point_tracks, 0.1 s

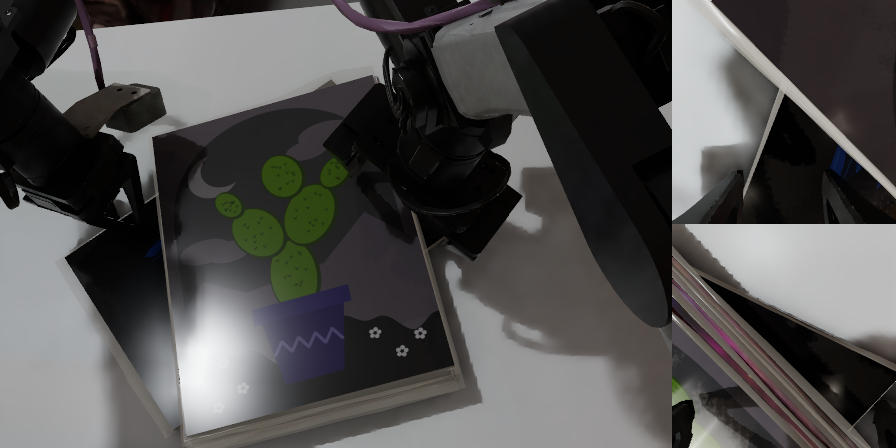R 55 -19 840, -18 35 92, 79 61 -9, 89. L -186 -4 904, 46 56 69, 73 20 -65, 40. Camera 727, -20 -53 -83
0: (445.5, 136.0, 0.729)
1: (351.3, 159.0, 0.844)
2: (459.0, 242.2, 0.835)
10: (29.3, 132.8, 0.821)
11: (142.2, 226.0, 0.884)
12: (100.7, 212.0, 0.923)

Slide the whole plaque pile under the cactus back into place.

0: (434.2, 101.8, 0.738)
1: (330.7, 130.6, 0.847)
2: (445.1, 201.3, 0.850)
10: (29.6, 170.7, 0.805)
11: (147.7, 261.5, 0.866)
12: (101.5, 255.4, 0.903)
